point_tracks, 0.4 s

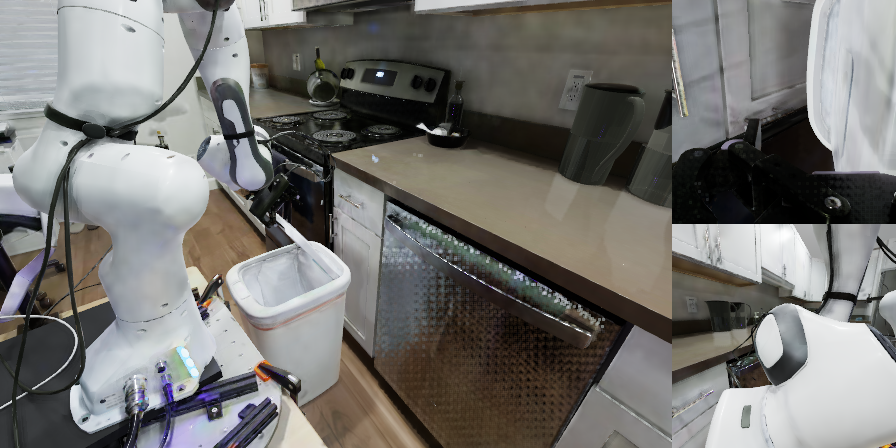R -138 -27 1039, 55 46 69, -62 79 -3, 87. Camera 360, 0 -87 -49
0: (266.4, 195.8, 0.956)
1: (303.1, 202.3, 1.041)
2: (282.3, 228.7, 1.037)

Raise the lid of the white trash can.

0: (283.4, 181.9, 0.971)
1: (318.1, 189.0, 1.057)
2: (298.0, 215.4, 1.052)
